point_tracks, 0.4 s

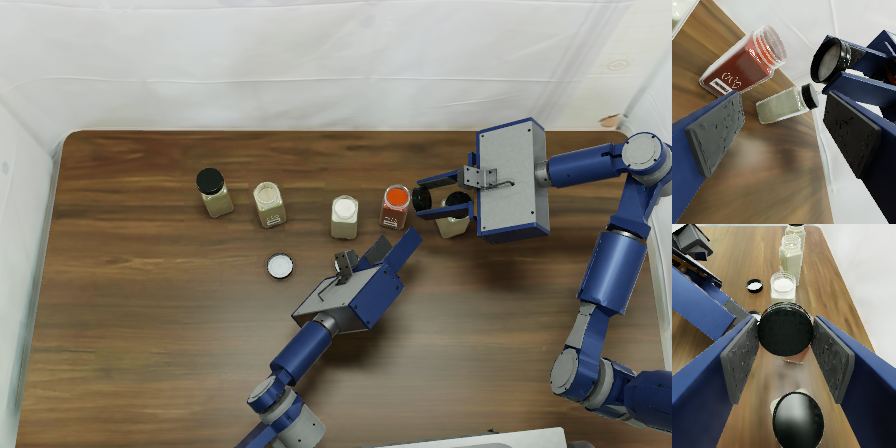R 134 -36 1135, -79 16 59, 4 -95 32, 40. L 90 28 1154, 59 -61 53, 54 -19 -82, 61. Camera 1205, 0 -32 -95
0: (505.0, 183.2, 1.064)
1: (428.7, 218.8, 1.125)
2: (429.0, 180.1, 1.144)
10: (349.9, 297.4, 1.090)
11: (414.3, 238.4, 1.121)
12: (380.9, 247.8, 1.187)

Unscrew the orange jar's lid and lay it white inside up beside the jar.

0: (514.2, 201.9, 1.081)
1: (431.1, 213.4, 1.131)
2: (432.3, 200.9, 1.139)
10: (340.1, 295.0, 1.084)
11: (408.3, 235.4, 1.098)
12: (385.3, 249.0, 1.172)
